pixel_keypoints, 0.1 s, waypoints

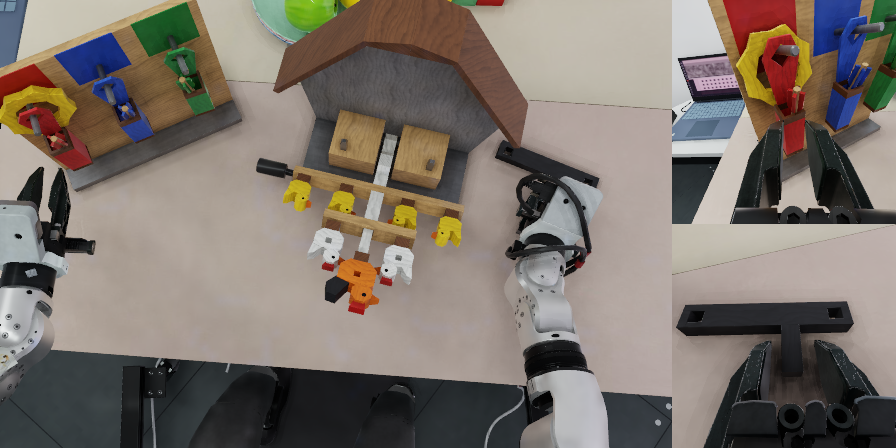R 287 -38 840, 35 -65 67, 91 39 -9, 32. L -305 -49 681, 0 -91 41, 99 4 10, 16. Camera 820, 0 -24 -97

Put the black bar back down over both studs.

R705552503708454501723462505 L194591502235432501196428500
